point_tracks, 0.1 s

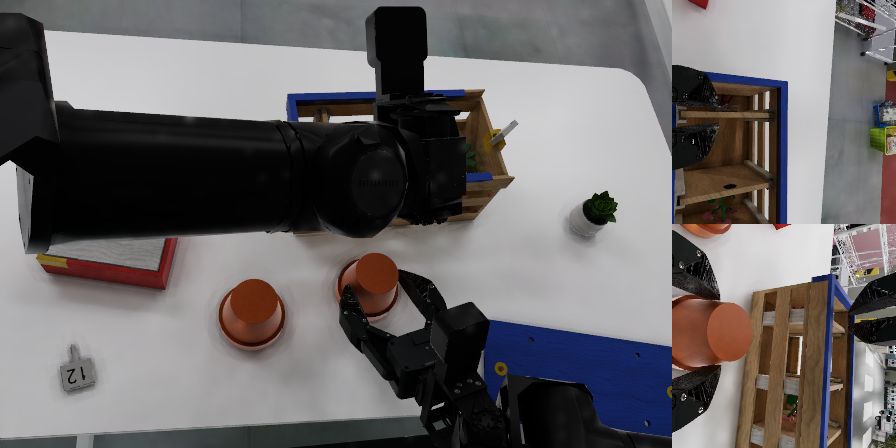R 47 72 756, -38 -60 70, 93 -23 30, 67. L 7 -88 698, -24 -17 96, 97 -7 23, 14. Camera 735, 17 -44 -88
0: (415.2, 347.9, 0.672)
1: (341.2, 287.6, 0.743)
2: (401.5, 270.3, 0.769)
10: (371.0, 156.4, 0.583)
11: (354.9, 150.5, 0.702)
12: (327.7, 151.5, 0.694)

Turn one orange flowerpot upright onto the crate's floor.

0: (415.3, 348.2, 0.672)
1: (347.7, 286.2, 0.746)
2: (396.4, 272.3, 0.767)
10: (370.2, 153.9, 0.581)
11: (354.7, 148.2, 0.699)
12: (326.8, 149.4, 0.691)
